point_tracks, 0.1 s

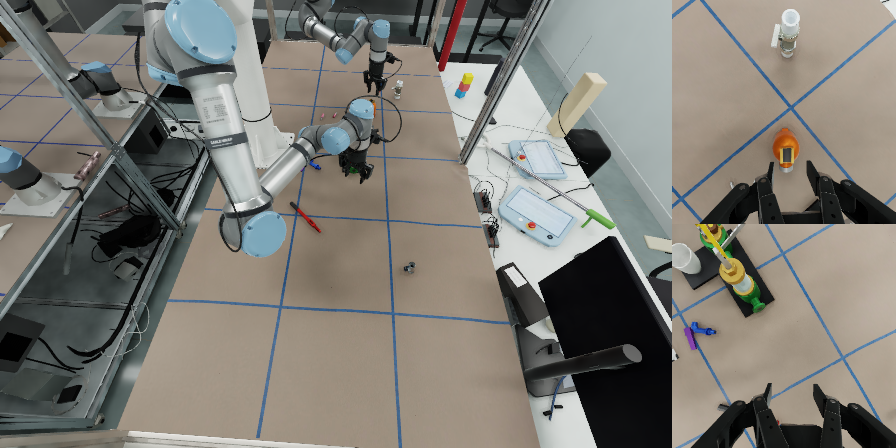R 73 -183 1139, -2 56 83, 83 47 -30, 66. L 199 -704 1530, -2 56 83, 73 57 -37, 50. Camera 1009, 1 -56 -83
0: (356.7, 155.1, 1.040)
1: (345.4, 173.5, 1.152)
2: (363.7, 182.6, 1.126)
10: (376.2, 69.8, 1.431)
11: (378.3, 95.0, 1.516)
12: (368.1, 89.8, 1.543)

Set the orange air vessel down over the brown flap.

0: (356.7, 155.1, 1.039)
1: (345.4, 173.5, 1.152)
2: (363.6, 182.6, 1.126)
10: (375.4, 73.9, 1.448)
11: (377.5, 98.6, 1.534)
12: (367.4, 93.4, 1.560)
